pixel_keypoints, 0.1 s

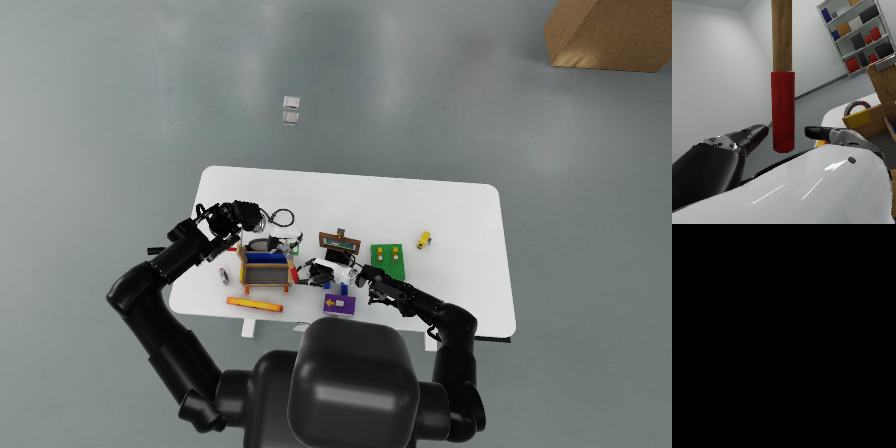R -122 167 1109, -95 19 -25, -31 -54 78, 32, tips -19 115 201, -19 172 220, -32 110 174, -53 115 167, -72 125 156. L -143 74 1028, 1 76 65, 86 -34 38, 22, tips 30 114 189, 33 173 200, 39 126 148, 60 131 142, 82 134 135. Camera 1247, 1 -41 -91

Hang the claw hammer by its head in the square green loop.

R500566502467588499462569506t500500500i500500500 L446490498454535495448539503t500500500i500500500
